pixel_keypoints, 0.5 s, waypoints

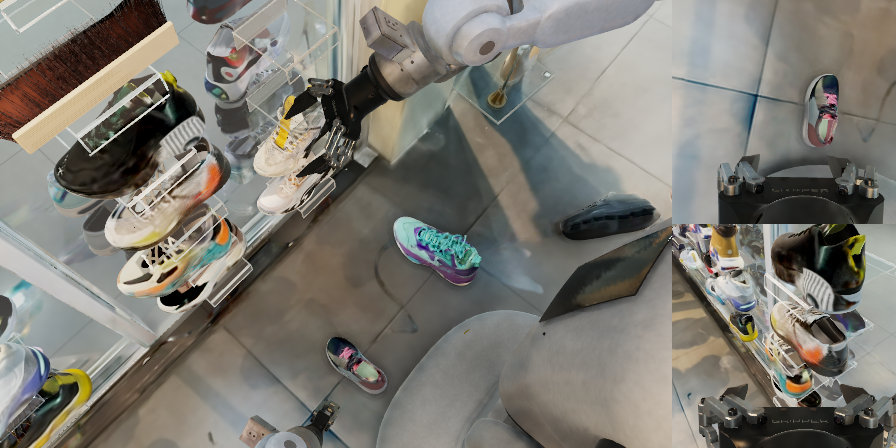R -66 -113 746, -73 41 55, -21 -90 39, 99. L -19 398 1014, 22 15 96, 46 -89 4, 75. Camera 1355, 0 -42 -91

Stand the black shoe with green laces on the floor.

R447223341398375342369270342 L475820500503763500479831500
